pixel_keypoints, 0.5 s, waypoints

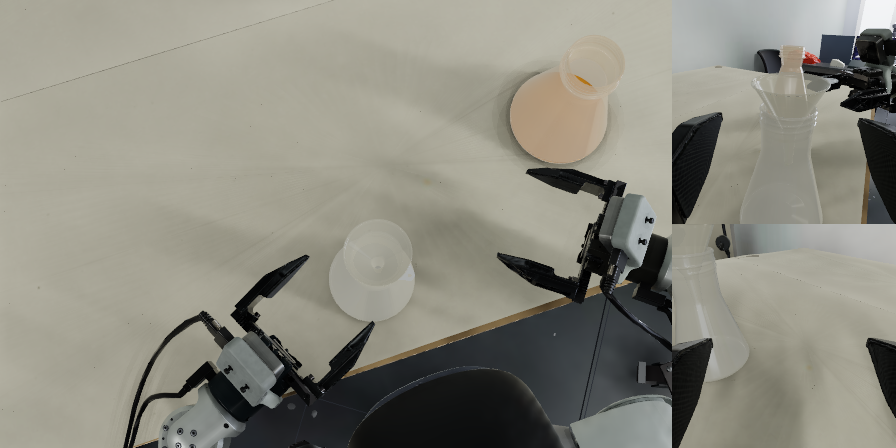R 177 -7 855, -93 -34 15, 36 -90 22, 82. L -4 65 802, 73 -68 2, 68 72 -17, 78. Camera 933, 0 -23 -97

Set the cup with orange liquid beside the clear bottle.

R857515487716489501770354499 L402759502539682499460557501
